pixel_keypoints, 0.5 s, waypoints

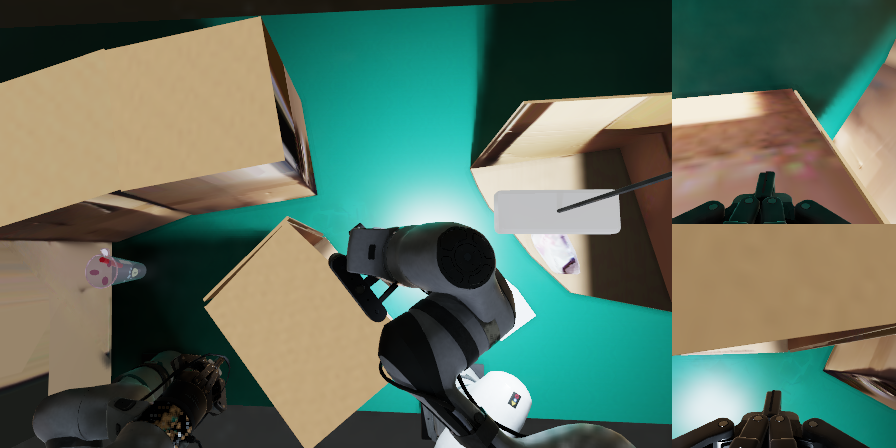R 49 59 809, -28 6 96, -60 -79 -12, 0. L -226 264 813, 17 -22 96, -60 -79 -8, 1. Camera 1257, -10 -10 -99

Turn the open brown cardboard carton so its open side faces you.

R548543496528549497521536497 L353772499382707499387715499
